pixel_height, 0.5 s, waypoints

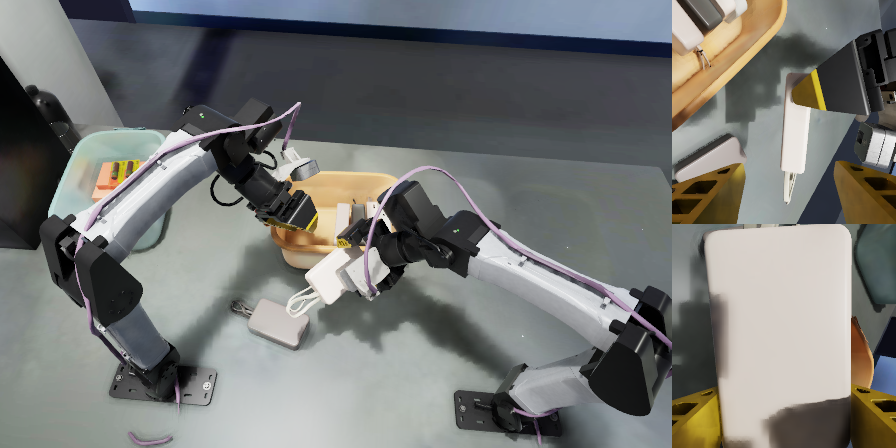R 52 667 381, -63 75 21, -55 -62 57, 70. L -46 597 411, 65 73 -23, 57 -66 -49, 57. Camera 863, 2 82 57, 100 -3 0

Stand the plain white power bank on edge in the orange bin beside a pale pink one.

R352252227506498511459 L302241266498506493501
